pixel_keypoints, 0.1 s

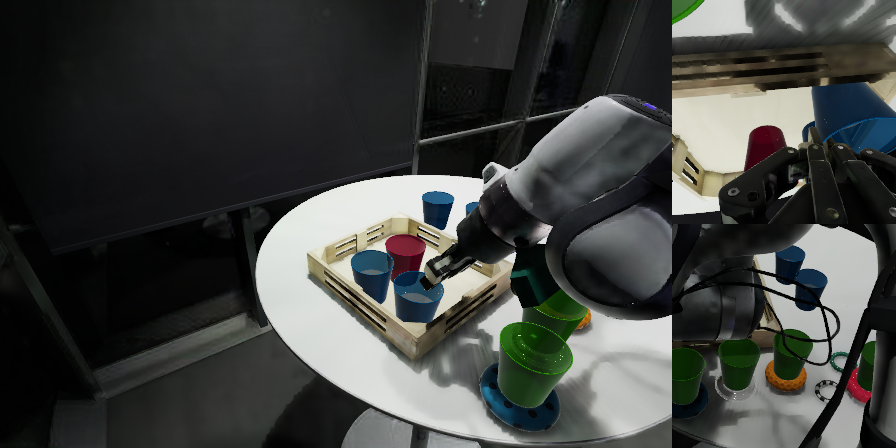R 158 96 559, -38 60 71, -79 19 -58, 6. Camera 448, -4 -87 -49

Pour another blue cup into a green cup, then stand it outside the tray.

R660460413609534425601538430
